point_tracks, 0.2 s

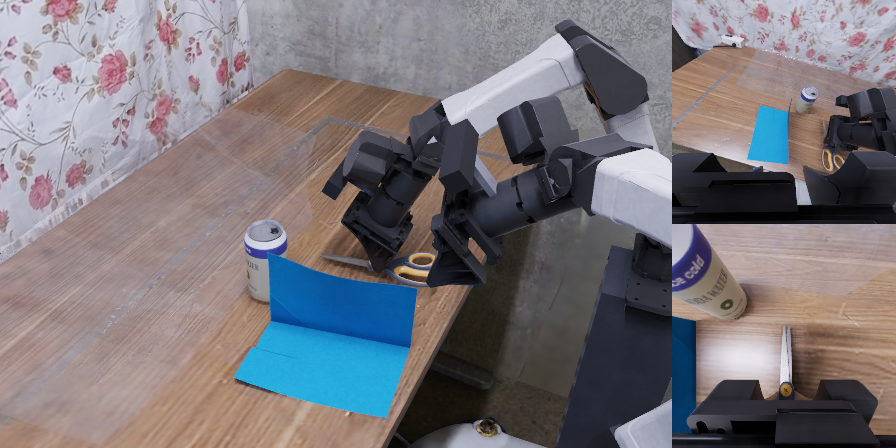R 75 64 1133, -40 63 67, 37 -55 75, 20. L 127 47 857, -76 33 56, 22 -68 70, 61. Camera 732, 0 -82 -57
0: (416.9, 216.5, 1.053)
1: (377.9, 270.9, 1.118)
2: (385.9, 256.2, 1.148)
10: (528.2, 231.1, 0.790)
11: (442.9, 239.6, 0.886)
12: (435.3, 286.7, 0.829)

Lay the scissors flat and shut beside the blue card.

0: (420.2, 220.7, 1.046)
1: (379.3, 269.9, 1.117)
2: (383.4, 262.7, 1.132)
10: (528.2, 231.1, 0.790)
11: (442.9, 239.9, 0.885)
12: (435.3, 286.4, 0.830)
